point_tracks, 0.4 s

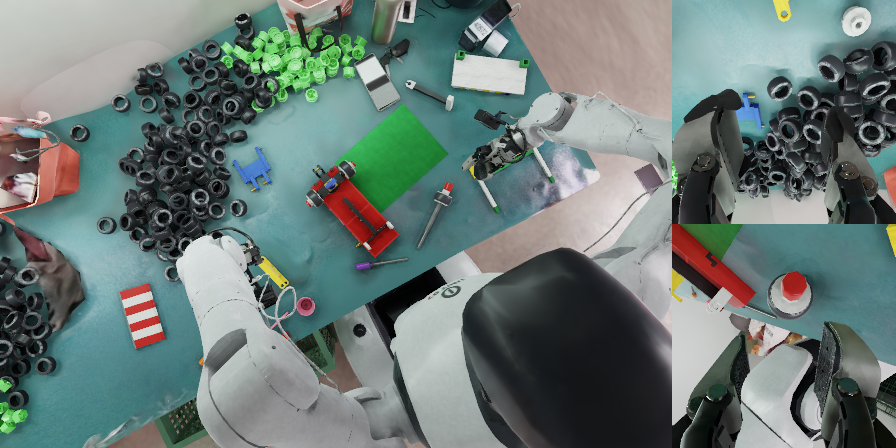R 365 -147 1178, -60 41 69, 80 24 55, 45. L -216 81 1004, 0 4 100, -88 47 -2, 49. Camera 1265, 0 -4 -100
0: (509.4, 146.2, 1.096)
1: (463.2, 166.1, 1.161)
2: (478.1, 173.5, 1.196)
10: (229.7, 261.2, 0.884)
11: (229.1, 266.1, 1.003)
12: (255.5, 251.9, 1.005)

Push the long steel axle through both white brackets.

0: (507.5, 149.7, 1.110)
1: (461.6, 168.9, 1.172)
2: (476.0, 177.3, 1.207)
10: (229.8, 261.1, 0.884)
11: (229.0, 266.1, 1.003)
12: (255.7, 251.8, 1.005)
